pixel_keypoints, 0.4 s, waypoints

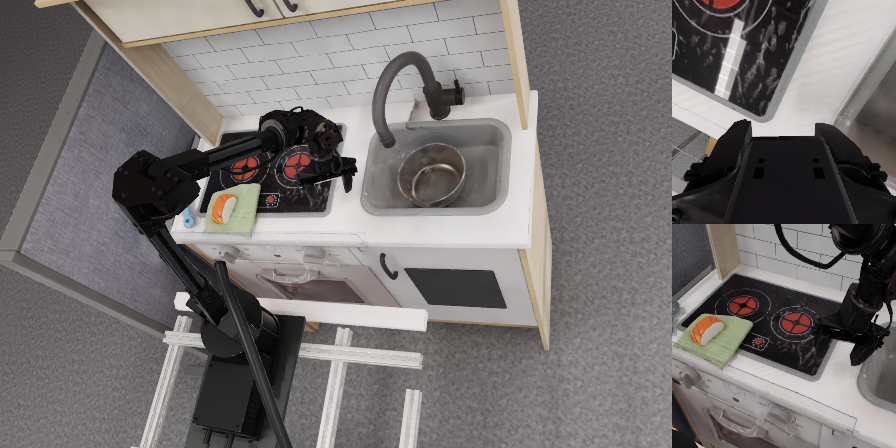R -10 -61 998, 16 52 84, 96 -26 -2, 45. Camera 914, -36 -44 -83

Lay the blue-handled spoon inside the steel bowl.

R385380561391463545426433557
